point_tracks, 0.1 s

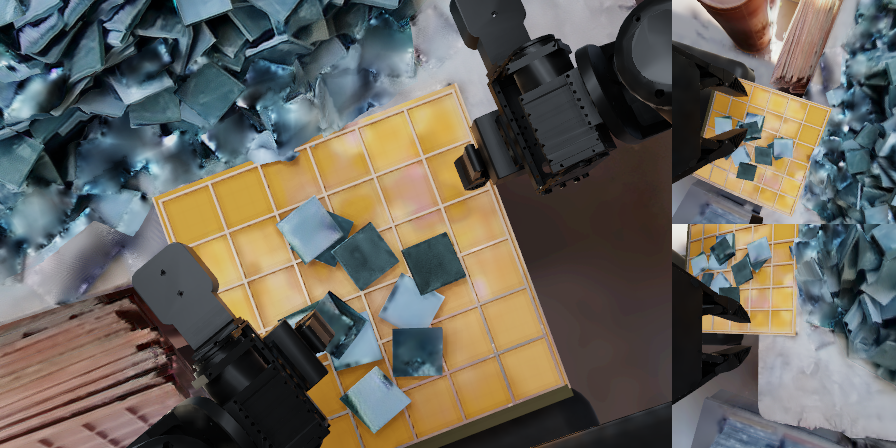R 154 -57 973, -3 13 99, 92 -37 8, 42. L -51 119 929, 1 -1 100, 77 -63 -1, 59. Camera 1002, 0 -17 -99
0: (527.9, 136.1, 0.854)
1: (470.2, 175.9, 0.970)
2: (530.2, 151.6, 0.975)
10: (268.0, 376.8, 0.809)
11: (312.6, 328.5, 0.928)
12: (244.7, 384.2, 0.929)

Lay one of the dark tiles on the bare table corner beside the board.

0: (527.5, 141.0, 0.852)
1: (461.4, 186.1, 0.967)
2: (534.5, 150.0, 0.975)
10: (268.1, 377.2, 0.809)
11: (312.1, 329.4, 0.928)
12: (245.4, 384.0, 0.929)
